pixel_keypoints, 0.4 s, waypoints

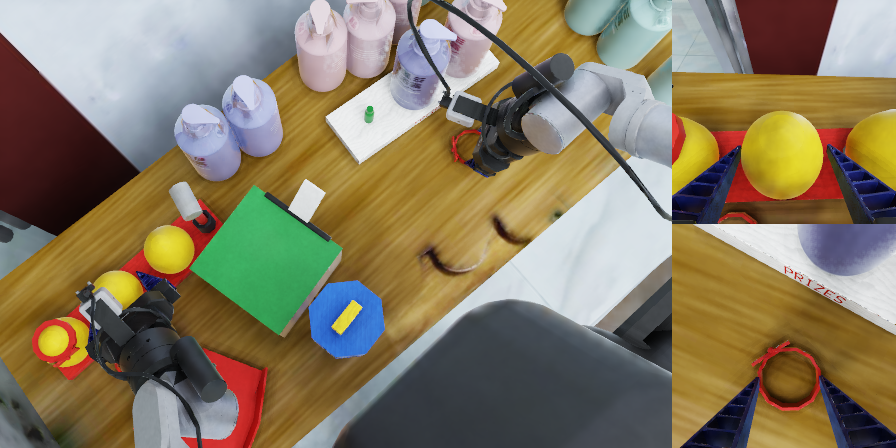R 234 -131 1170, -32 6 95, 40 -90 19, 61. L -338 109 1075, -54 -48 69, 74 -66 13, 86. Camera 1135, 0 -20 -98

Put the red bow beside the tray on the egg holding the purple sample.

R677365500630414500645356499 L321704461321593465264669464
